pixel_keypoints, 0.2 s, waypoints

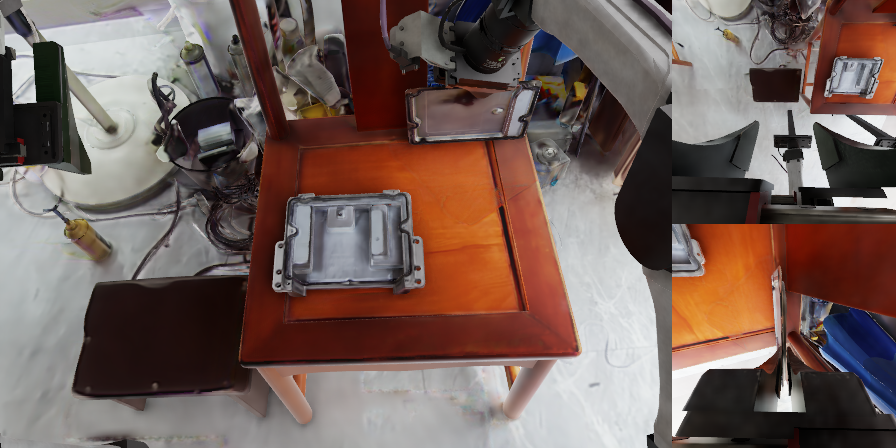R 193 -182 728, -19 21 96, 2 -98 22, 6. L -284 -58 509, 10 3 99, 99 -5 -10, 87. Camera 691, -11 -49 -86

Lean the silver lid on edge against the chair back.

R691225484644307487643287486 L116375500
